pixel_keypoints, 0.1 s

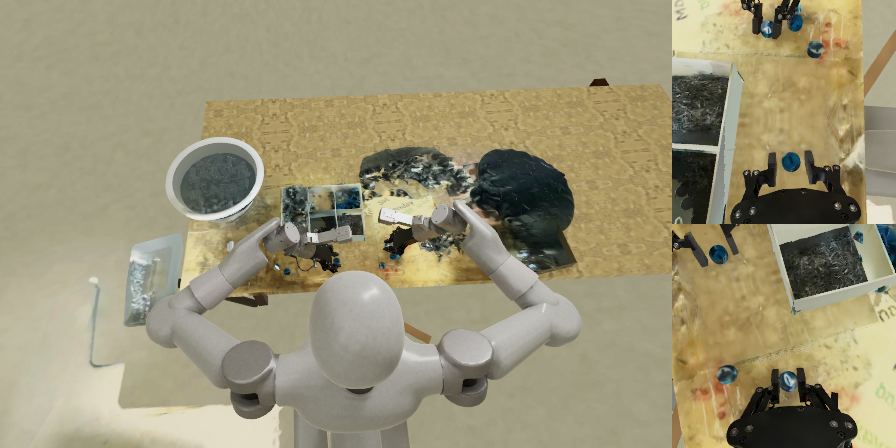R 169 67 1250, -55 31 78, 16 -88 46, 19. L -3 113 1227, 56 29 78, 19 87 -46, 32. Camera 1158, -1 -46 -89

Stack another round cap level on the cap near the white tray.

R579512490552535492553523489 L472538488498565486494538490
